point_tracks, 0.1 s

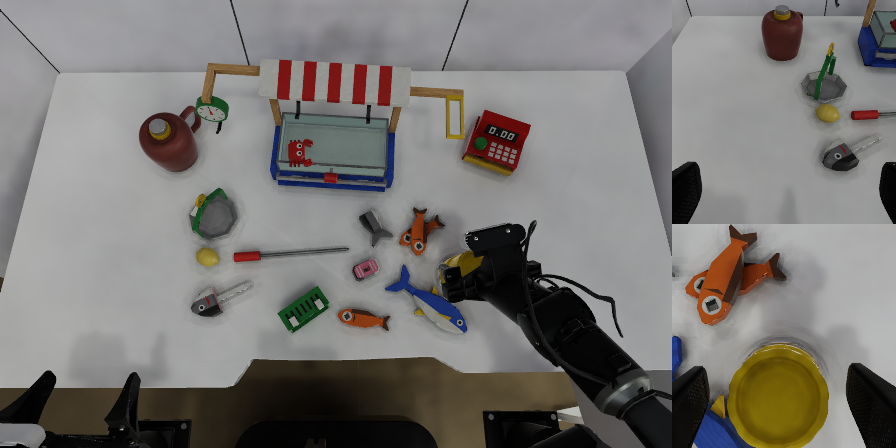R 216 66 693, -14 -20 97, 97 -23 9, 77. L -302 196 527, 2 -65 76, 100 1 -2, 100. Camera 757, 0 -31 -95
0: (509.8, 291.1, 0.576)
1: (441.6, 272.2, 0.688)
2: (498.4, 257.7, 0.697)
10: (35.2, 494.4, 0.436)
11: (137.6, 384.6, 0.526)
12: (41.2, 382.9, 0.529)

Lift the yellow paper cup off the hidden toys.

0: (509.7, 293.9, 0.579)
1: (442.6, 275.0, 0.692)
2: (499.0, 260.8, 0.700)
